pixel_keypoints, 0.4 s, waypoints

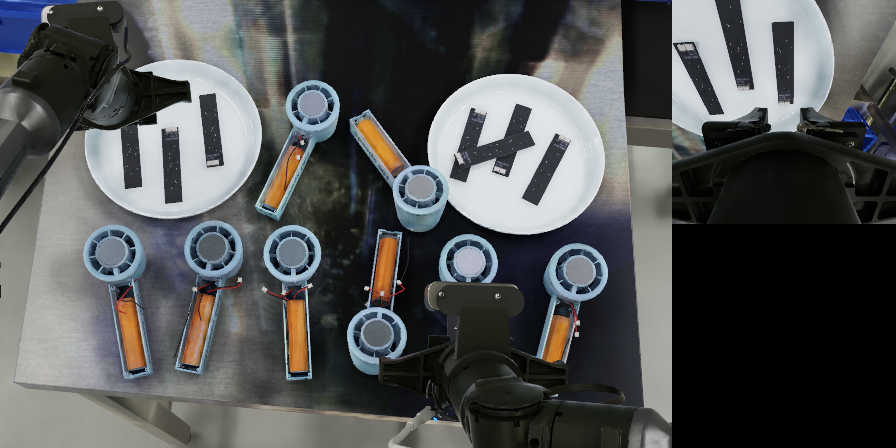R 119 122 795, -2 -13 99, -100 -3 -3, 19. L -234 -125 900, -7 2 100, -99 9 -7, 32. Camera 859, 1 -35 -94

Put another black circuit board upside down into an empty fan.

R647746500639684500604683500 L263301500265333500309328500
